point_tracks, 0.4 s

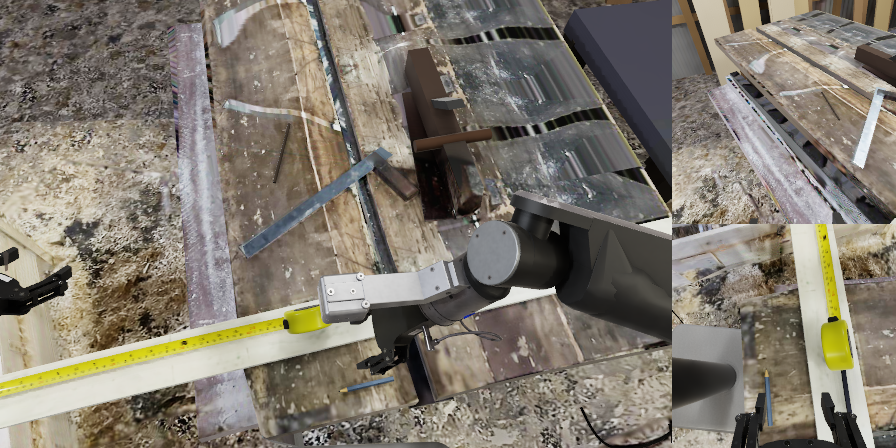R 36 152 638, -50 48 72, -12 -86 49, 52. L -370 51 602, 27 -40 87, 94 31 -14, 70. Camera 758, 0 -48 -88
0: (421.5, 307.7, 0.552)
1: (368.1, 368.3, 0.621)
2: (359.8, 314.4, 0.656)
10: (-60.8, 322.8, 0.497)
11: (66.3, 278.0, 0.595)
12: (3.7, 254.2, 0.608)

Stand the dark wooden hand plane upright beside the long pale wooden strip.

0: (407.9, 246.8, 0.588)
1: (347.5, 299.5, 0.660)
2: (353.4, 251.9, 0.697)
